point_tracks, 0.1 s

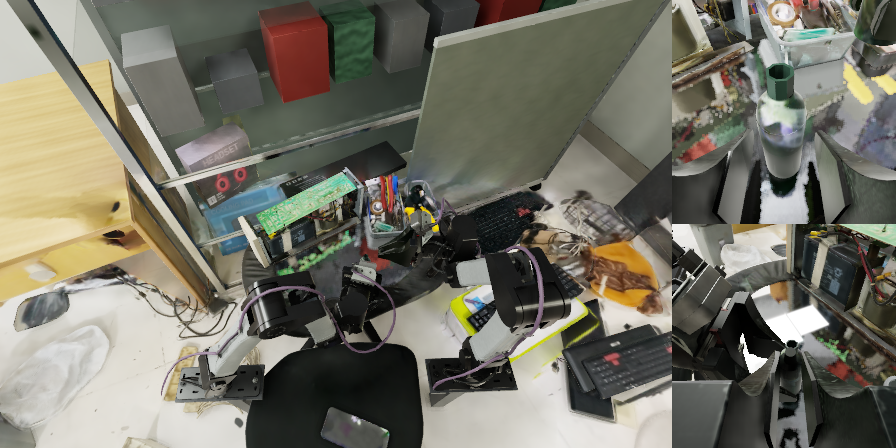R 122 71 915, -100 -5 7, 8 -81 58, 17. L 82 124 999, 24 -79 57, 97 19 -14, 50. Camera 929, -2 -57 -82
0: (430.3, 253.9, 0.907)
1: (383.2, 257.4, 0.905)
2: (383.3, 245.2, 0.926)
10: (356.2, 306.7, 0.930)
11: (377.2, 270.4, 0.994)
12: (353.0, 265.1, 1.004)

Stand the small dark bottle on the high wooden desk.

0: (430.1, 254.3, 0.908)
1: (383.1, 255.7, 0.908)
2: (383.1, 248.2, 0.921)
10: (355.6, 306.1, 0.933)
11: (373.6, 269.3, 0.998)
12: (356.2, 265.3, 1.005)
